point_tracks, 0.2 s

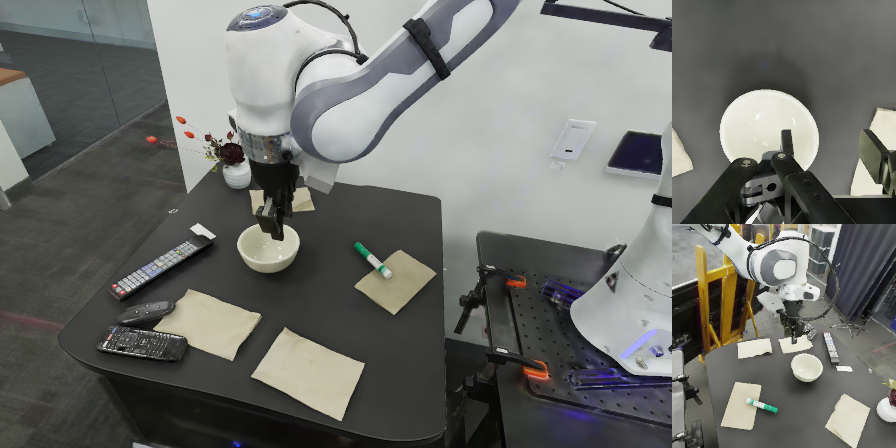R -96 -1 670, -2 66 75, -19 73 -65, 52. Camera 608, 7 -77 -63
0: (275.9, 172.1, 0.580)
1: (288.1, 209.3, 0.693)
2: (276.5, 238.9, 0.646)

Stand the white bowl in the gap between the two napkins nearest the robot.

0: (251.8, 184.9, 0.594)
1: (267.6, 216.8, 0.710)
2: (254.4, 247.3, 0.664)
